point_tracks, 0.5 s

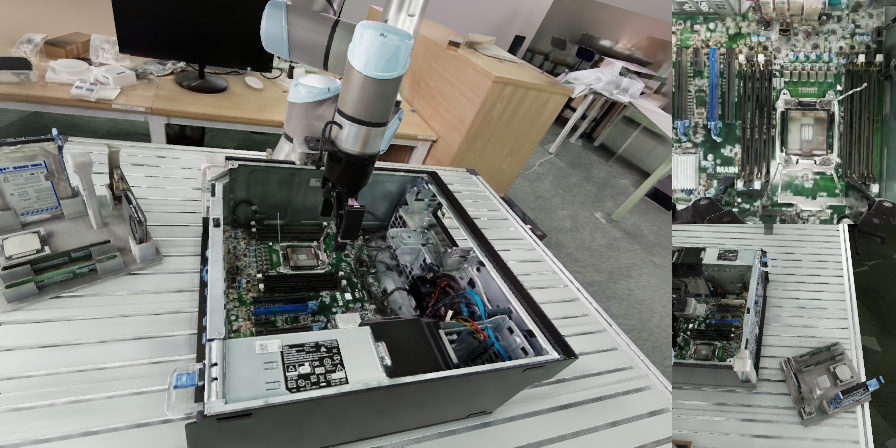R -9 15 606, -22 77 60, -25 -64 73, 87. Camera 506, 23 -74 -63
0: (347.0, 173.5, 0.535)
1: (338.4, 253.7, 0.567)
2: (323.9, 213.7, 0.645)

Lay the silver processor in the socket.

0: (349.5, 157.7, 0.520)
1: (340.6, 240.9, 0.553)
2: (325.4, 201.7, 0.631)
